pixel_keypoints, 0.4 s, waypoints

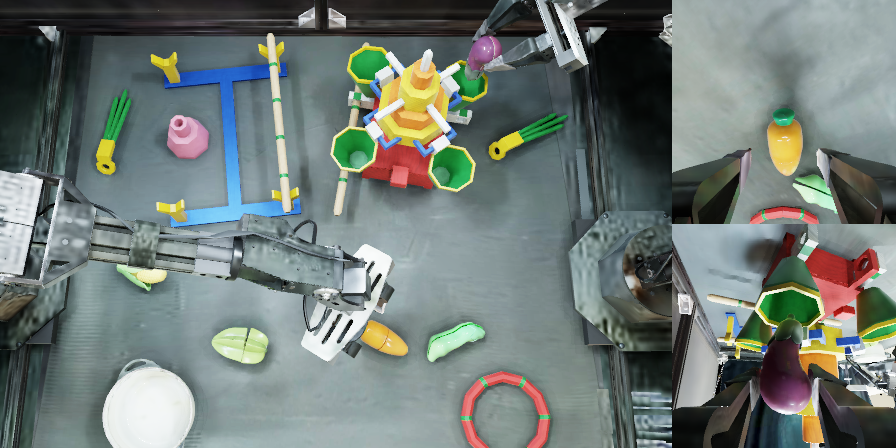R 199 -229 809, -78 33 54, 23 94 -24, 35. L 42 140 839, 21 38 90, 53 -82 23, 49. Camera 908, 0 -26 -97

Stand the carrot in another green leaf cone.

R725196537638255530643273540 L514617500544618500516686499
